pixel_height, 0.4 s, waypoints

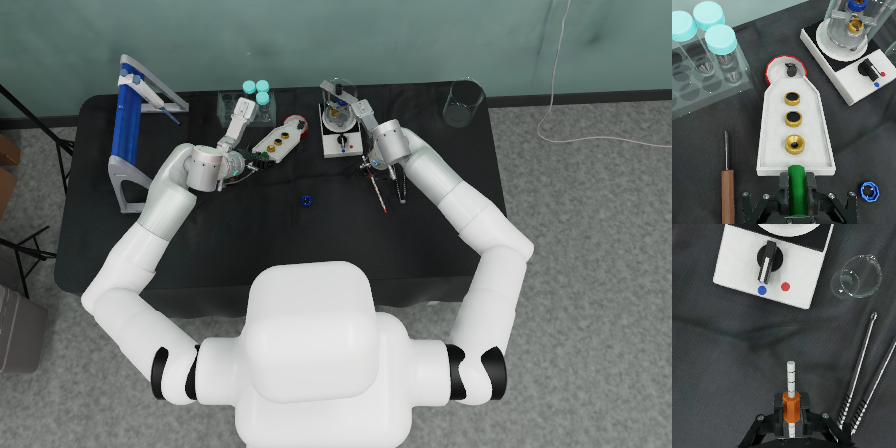R 92 1151 567, -11 97 23, 92 2 39, 15. L -189 1099 581, 31 79 53, 90 -8 -42, 16. Camera 1229, 0 94 34, 100 0 0

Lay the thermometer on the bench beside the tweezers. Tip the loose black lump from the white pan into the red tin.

R378190020475499487494 L261156132501500500484
